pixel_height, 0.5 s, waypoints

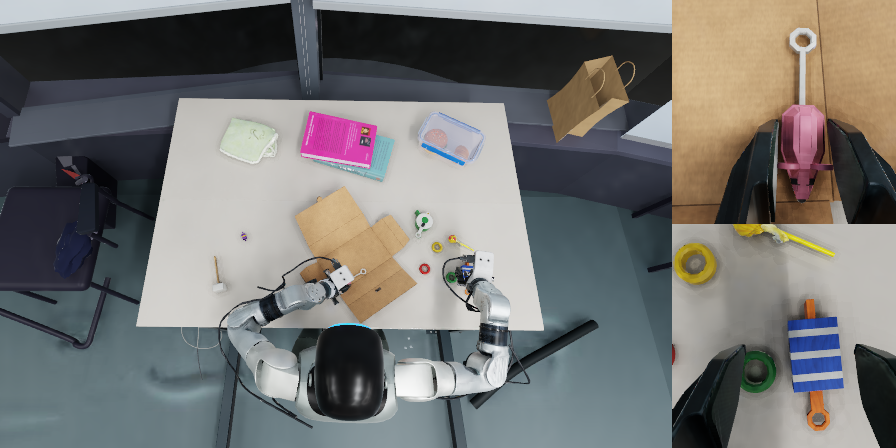R 399 1016 214, 10 82 57, 98 1 -18, 57. L 41 1062 191, 59 72 36, 52 0 -86, 26. Camera 1079, 1 94 33, 100 -1 0

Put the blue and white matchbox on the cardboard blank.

R474269058495501500501 L345281016500500500483
